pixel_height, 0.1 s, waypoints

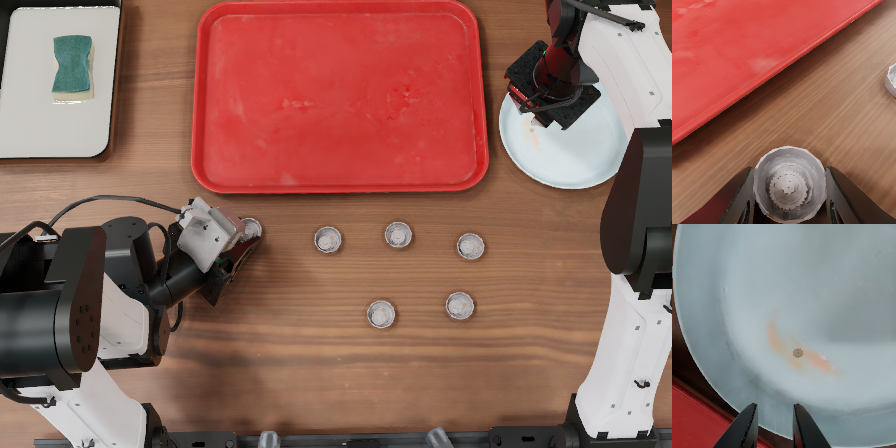R 257 853 422, -4 100 3, 69 5 -72, 18. L -126 899 268, 63 47 62, 70 -1 -71, 35. Camera 913, 0 95 30, 100 0 0

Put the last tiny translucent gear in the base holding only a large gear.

R540120042498499498499 L243235014501499500495
